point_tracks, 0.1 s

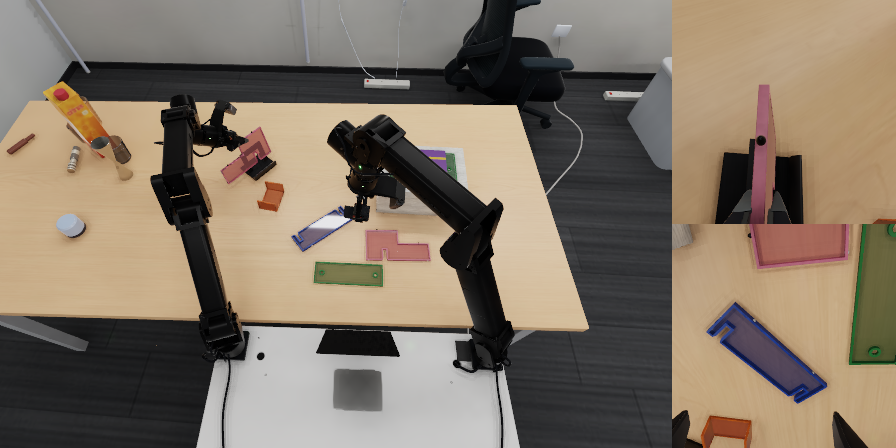R 48 -50 873, -10 43 90, -14 89 -44, 67. L -275 -249 1076, 66 -8 74, 71 39 -59, 6. Camera 905, -2 -51 -86
0: (364.0, 176.3, 0.765)
1: (357.9, 188.3, 0.892)
2: (353.7, 219.3, 0.854)
10: (206.2, 136.3, 0.986)
11: (246.1, 141.6, 1.068)
12: (241.2, 139.4, 1.083)

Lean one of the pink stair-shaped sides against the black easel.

0: (364.0, 176.3, 0.765)
1: (357.9, 188.2, 0.892)
2: (353.7, 219.4, 0.854)
10: (207.7, 136.9, 0.990)
11: (246.9, 141.8, 1.074)
12: (243.1, 140.1, 1.085)
